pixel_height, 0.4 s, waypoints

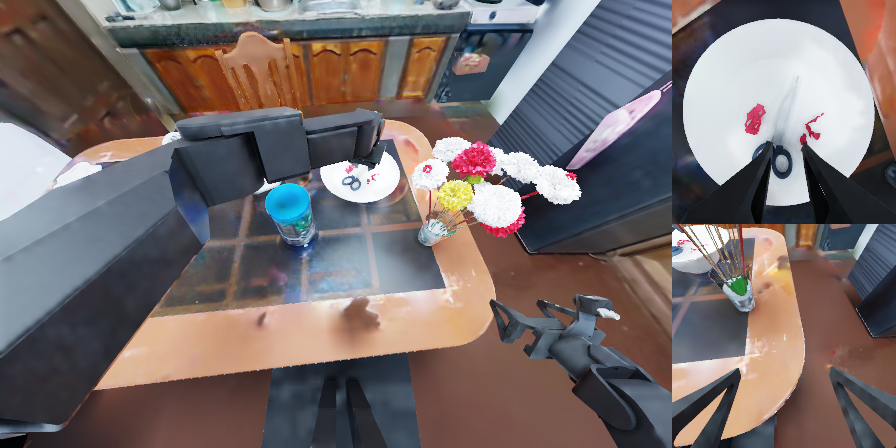R 391 432 50, 1 62 79, 100 0 -1, 99. L 88 422 453, 10 96 26, 93 0 -36, 34. Base. Camera 533, 0 87 50, 100 0 0

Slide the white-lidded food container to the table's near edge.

R519306101 L317157143500489500502 B500500500
